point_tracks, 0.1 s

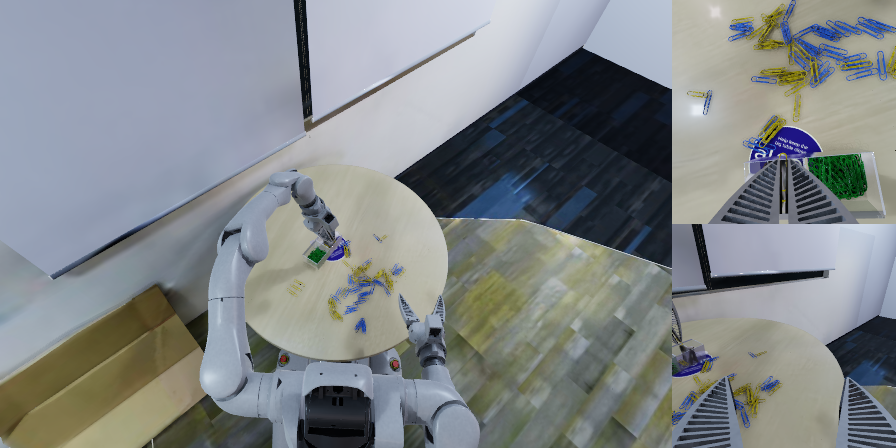R 273 239 1231, 3 -59 81, 100 4 -1, 119. L -19 55 1436, 30 54 79, -65 72 -25, 5. Camera 1317, 0 -56 -83
0: (426.0, 327.6, 1.134)
1: (398.6, 296.8, 1.232)
2: (441.5, 298.5, 1.230)
10: (320.5, 221.2, 1.341)
11: (328.8, 240.9, 1.433)
12: (333.1, 236.2, 1.439)

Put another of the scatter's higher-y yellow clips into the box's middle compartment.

10: (318.2, 221.9, 1.357)
11: (326.7, 240.9, 1.449)
12: (330.7, 235.8, 1.456)
